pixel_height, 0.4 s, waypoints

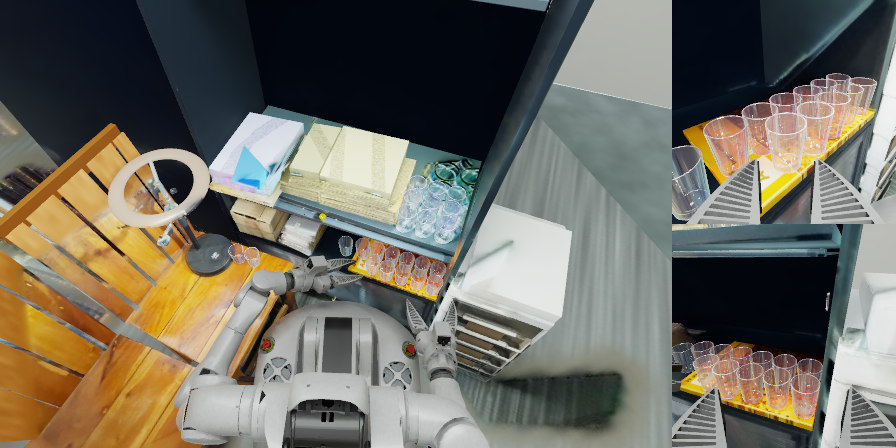R 261 1110 472, 7 36 93, 100 -2 -6, 118. L 50 1215 643, 86 37 35, 38 0 -93, 52. Camera 1279, -1 82 57, 100 1 0

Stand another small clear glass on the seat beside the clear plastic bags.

R430304169500500500499 L370268038500500500502
